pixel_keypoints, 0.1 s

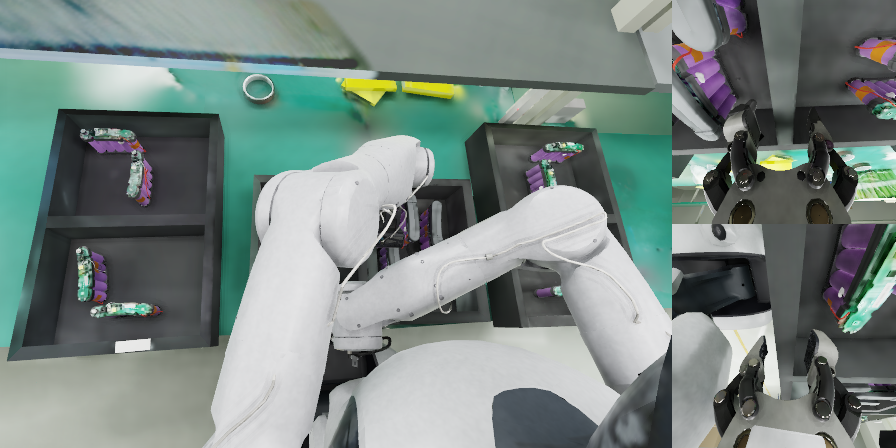R -1 214 803, -15 28 95, -3 -96 28, 54. L 81 -39 890, -16 27 95, -99 -1 -16, 64. Camera 927, 15 -28 -95

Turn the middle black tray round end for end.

R508641527499666525498621522 L544457525513481521549482522
